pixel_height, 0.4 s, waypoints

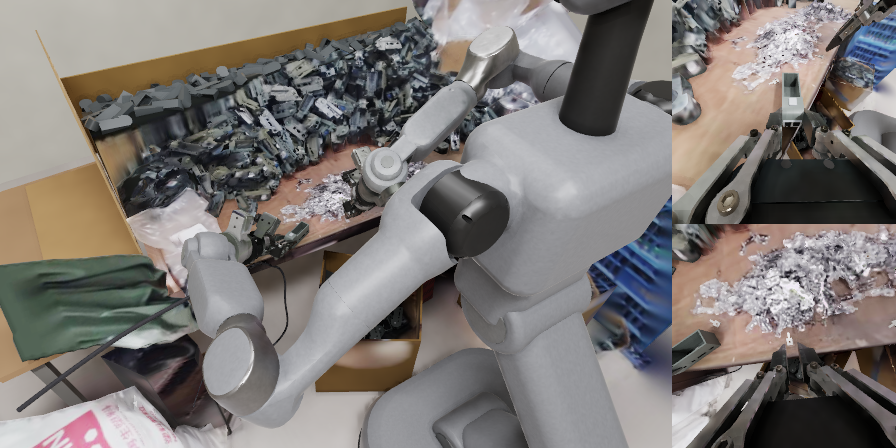R 39 824 838, -22 88 43, 90 0 44, 17. L -118 831 757, 46 57 68, 83 0 -56, 25. Camera 853, 0 71 70, 100 0 0

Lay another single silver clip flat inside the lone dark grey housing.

R348219012501495500501 L290240022500500500492
